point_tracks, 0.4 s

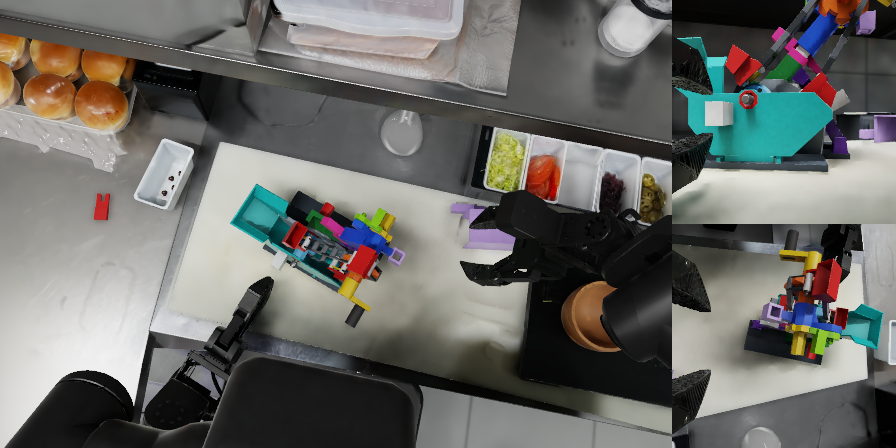R 205 33 845, -49 4 87, 31 -93 22, 55. L -130 107 1037, 51 -84 19, 0 23 97, 37. Camera 1110, 0 -24 -97
0: (531.1, 245.2, 0.741)
1: (462.5, 268.7, 0.837)
2: (475.0, 223.0, 0.853)
10: (232.8, 335.7, 1.014)
11: (269.5, 282.2, 1.065)
12: (265.7, 278.4, 1.009)

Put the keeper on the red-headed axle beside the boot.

0: (531.1, 245.1, 0.741)
1: (462.4, 268.9, 0.837)
2: (475.0, 222.6, 0.853)
10: (179.3, 325.7, 0.984)
11: (221.3, 278.1, 1.058)
12: (223.6, 271.7, 1.005)
